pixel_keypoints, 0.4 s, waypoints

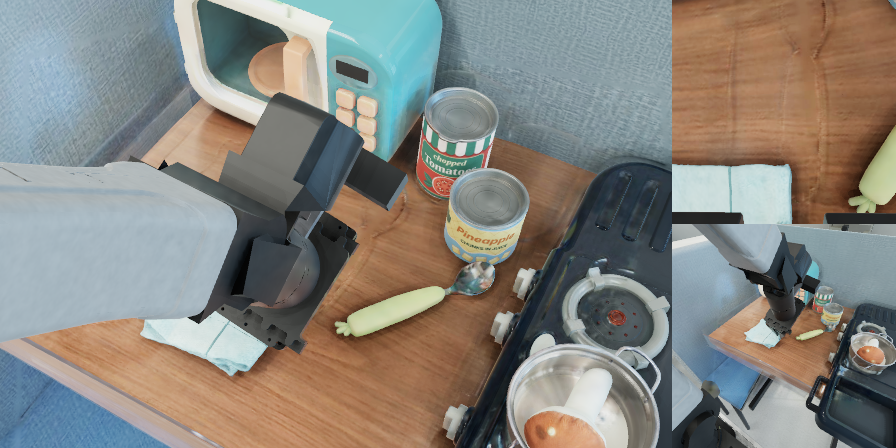R -51 79 645, 13 13 98, 84 52 -18, 7. Camera 588, 0 -60 -80

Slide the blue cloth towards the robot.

R401692465432657471453676473
